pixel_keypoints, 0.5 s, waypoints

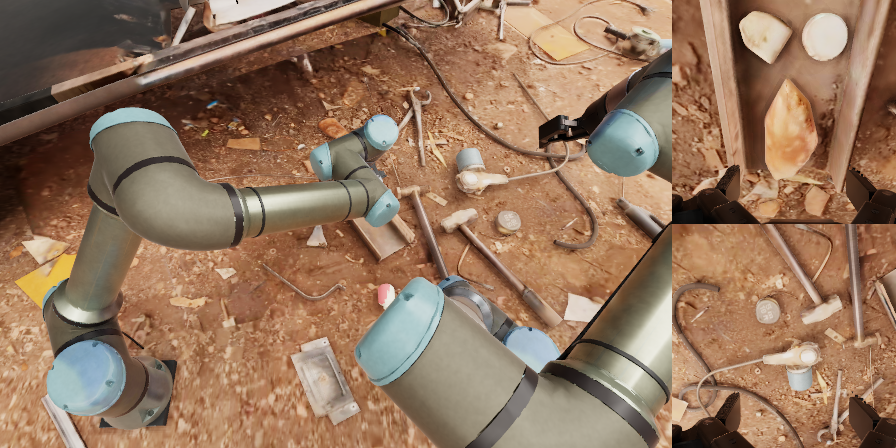R 451 -156 740, 1 14 99, -100 -6 1, 88. L 26 -149 1099, -23 17 96, -84 45 -29, 86. Camera 936, 0 -52 -86

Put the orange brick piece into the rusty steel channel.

R794452723784502668736483685 L520405500493437499525413501
